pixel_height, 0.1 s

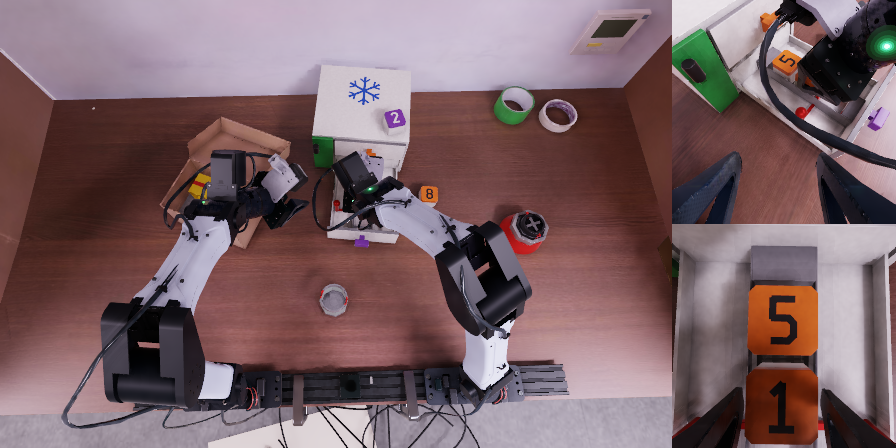R 69 843 394, 4 88 48, 100 0 -9, 51. L -82 744 352, 65 62 43, 55 0 -83, 48. Camera 894, 0 93 36, 100 0 0

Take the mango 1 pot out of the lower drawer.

R365197051500500499470 L298195150500500500499
